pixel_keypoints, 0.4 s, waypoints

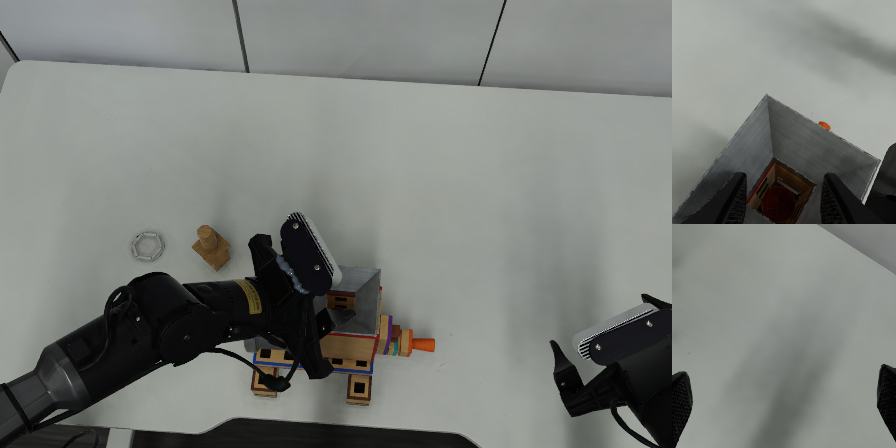R 279 110 691, -9 -39 91, 88 -46 -11, 98. L -2 83 731, 64 2 77, 43 82 -38, 38. Camera 943, 0 -40 -92

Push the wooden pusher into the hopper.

R829768500717693500817620500 L388590472484600482455529479
